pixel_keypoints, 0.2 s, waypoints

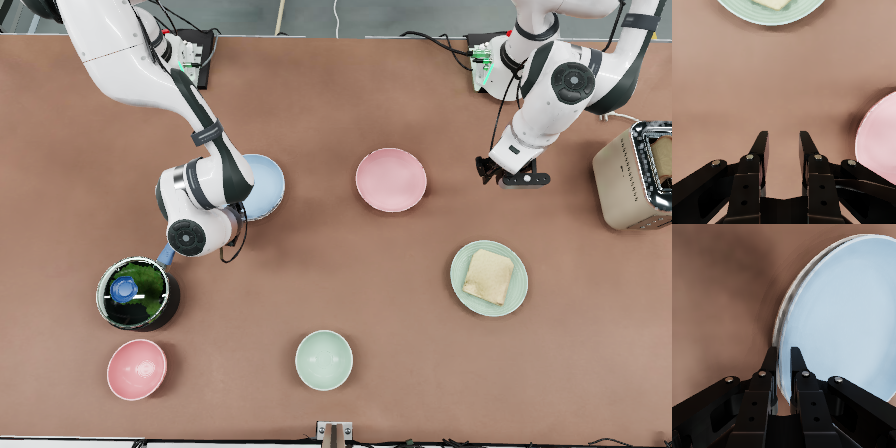R -254 -16 1071, 4 -12 99, 12 -99 -12, 13. L 378 -110 970, -1 33 94, -100 0 -1, 28. Camera 1055, 0 -33 -94

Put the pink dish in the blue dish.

R389499484403502486404479485 L676395500646432500664432500
